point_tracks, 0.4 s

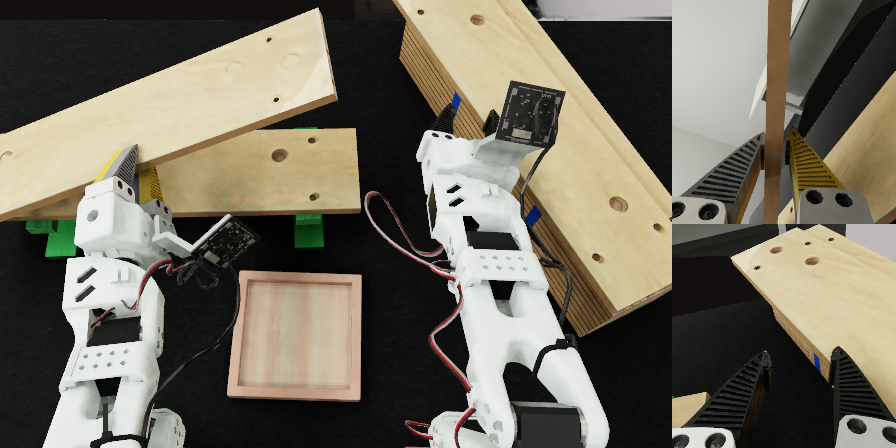R 116 -90 520, 1 -71 70, 98 15 13, 27. L -161 -45 491, -13 -86 49, 36 43 83, 8. Camera 573, 3 -43 -90
0: (493.7, 218.3, 0.436)
1: (444.2, 116.5, 0.517)
2: (495.1, 125.6, 0.523)
10: (133.3, 304.5, 0.432)
11: (149.9, 177.4, 0.503)
12: (128.3, 160.2, 0.480)

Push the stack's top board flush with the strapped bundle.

0: (493.6, 218.5, 0.436)
1: (445.2, 116.7, 0.517)
2: (494.2, 125.4, 0.523)
10: (131.8, 295.7, 0.427)
11: (145.7, 166.1, 0.494)
12: (130.2, 153.4, 0.478)
